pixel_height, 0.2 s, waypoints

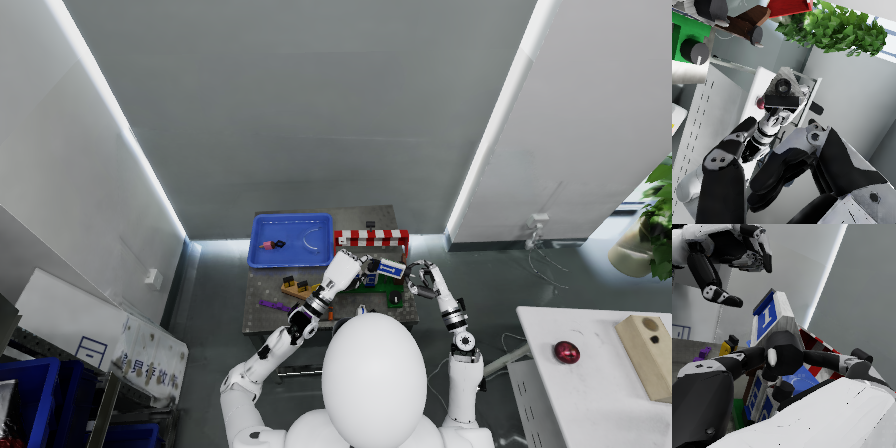R 216 894 530, -93 -15 34, 37 -32 87, 28, tips -5 110 212, -5 156 204, -15 117 145, -33 120 143, -51 125 142. L 90 856 522, 93 35 14, 28 -89 37, 49, tips 86 91 178, 89 168 183, 74 120 126, 90 121 117, 107 125 111. Camera 1117, 0 78 63, 100 0 0

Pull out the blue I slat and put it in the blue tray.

R407275219494509509472t500500500 L368268261500500500507t500501500i500499500
